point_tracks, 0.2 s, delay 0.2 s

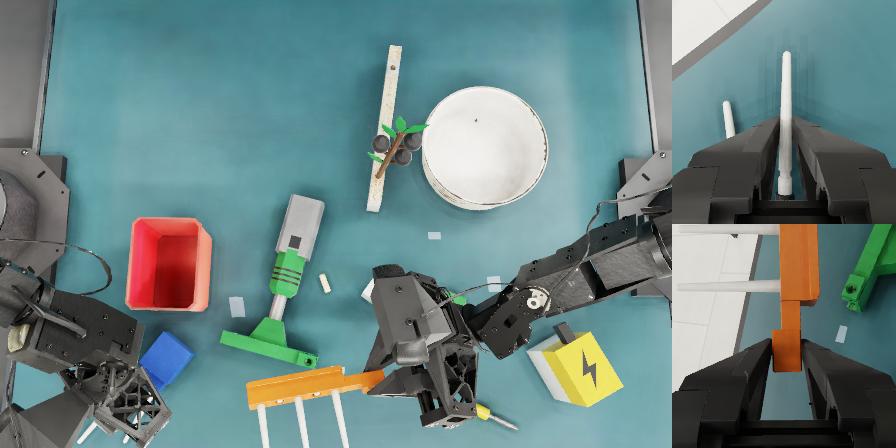R 42 166 635, -66 52 54, -18 -81 56, 18. L -286 231 732, -36 54 76, -78 -63 8, 5. Camera 791, 0 -20 -98
0: (461.6, 331.0, 0.569)
1: (379.0, 394.9, 0.624)
2: (371.4, 361.4, 0.645)
10: (113.2, 376.0, 0.641)
11: (98.5, 403.2, 0.733)
12: (113.6, 416.4, 0.731)

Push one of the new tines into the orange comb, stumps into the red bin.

0: (382.8, 279.3, 0.562)
1: (323.4, 357.2, 0.621)
2: (317.7, 337.6, 0.636)
10: (89.2, 365.3, 0.629)
11: (94.3, 407.8, 0.719)
12: (106.6, 417.2, 0.715)
